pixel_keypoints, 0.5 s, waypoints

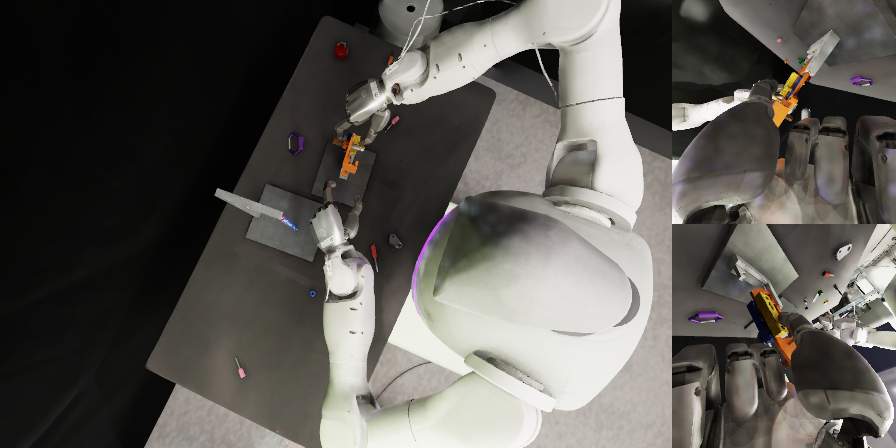R 48 -223 966, -19 55 82, 95 33 0, 30, tips -53 -68 200, -51 -106 200, -29 -70 100, -9 -76 95, 8 -85 85. L 22 -76 947, 32 -68 66, -88 -48 -7, 58, tips -53 63 197, -51 132 197, -23 78 97, -4 79 90, 17 85 83. Camera 1089, 0 -9 -100

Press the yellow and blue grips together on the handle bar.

R528319505514373505521376505i500501500 L493504500494444500522468500t500501500i501499500
